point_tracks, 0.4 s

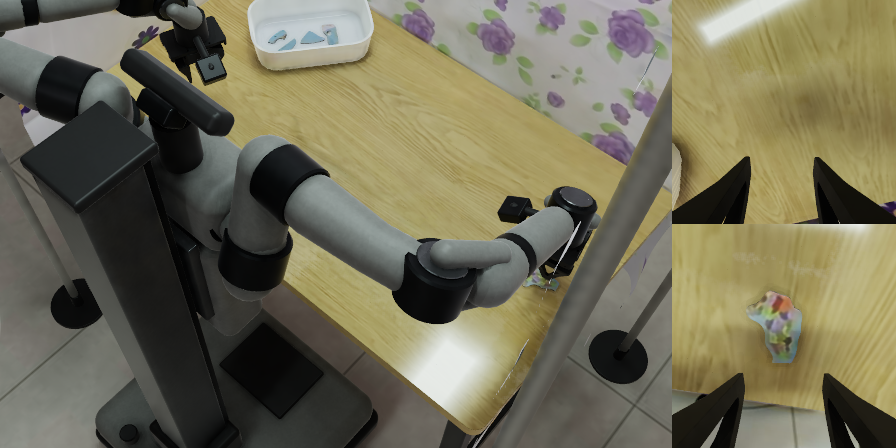R 362 64 1389, 1 55 84, 52 -71 47, 49. L -247 -275 1519, 1 55 84, -90 38 -23, 40. Base. Camera 1260, 0 -55 -84
0: (570.0, 222.9, 1.289)
1: (545.3, 278.3, 1.373)
2: (562.0, 247.5, 1.405)
10: (189.7, 23.4, 1.419)
11: (184.7, 78.2, 1.512)
12: (215.3, 67.2, 1.526)
base: (0.000, 0.000, 0.000)

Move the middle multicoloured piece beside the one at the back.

0: (570.1, 223.0, 1.289)
1: (545.3, 278.4, 1.373)
2: (562.2, 247.5, 1.405)
10: (189.3, 24.0, 1.419)
11: (183.3, 79.0, 1.512)
12: (214.6, 68.0, 1.527)
